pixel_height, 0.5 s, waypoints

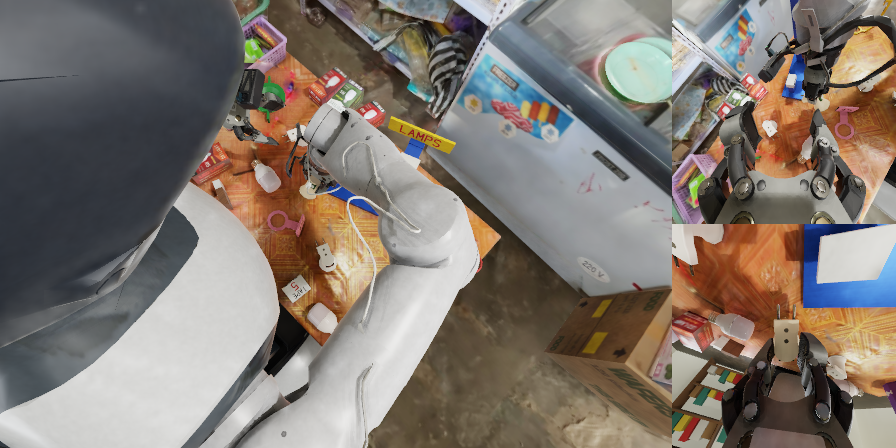R -47 835 354, -20 98 6, 83 20 -52, 33. L -122 695 424, 86 51 -3, -16 20 -97, 69. Camera 925, 1 96 28, 100 -1 0

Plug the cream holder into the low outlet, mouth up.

R300172154531520557467 L277126230500501500501
